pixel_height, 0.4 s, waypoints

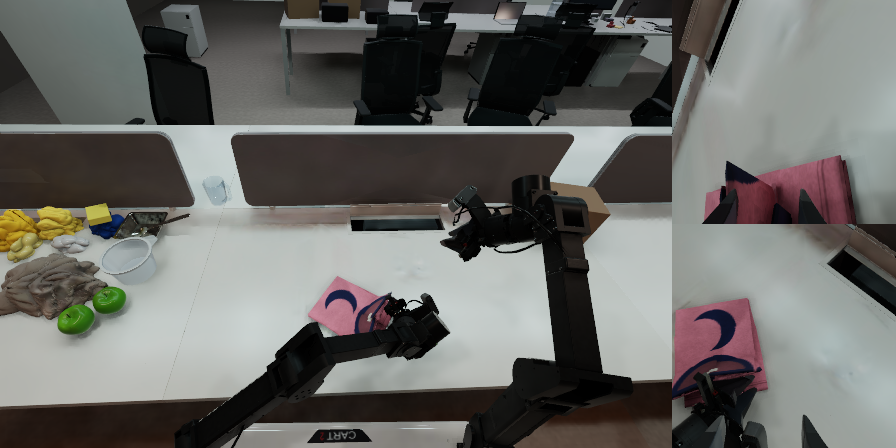R 273 506 458, -51 73 46, 68 1 73, 38. L 193 798 460, -6 46 89, 49 79 -37, 30. Camera 856, 2 71 70, 100 -3 0

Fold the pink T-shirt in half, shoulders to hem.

R450239350500500500501 L397302067503499495503
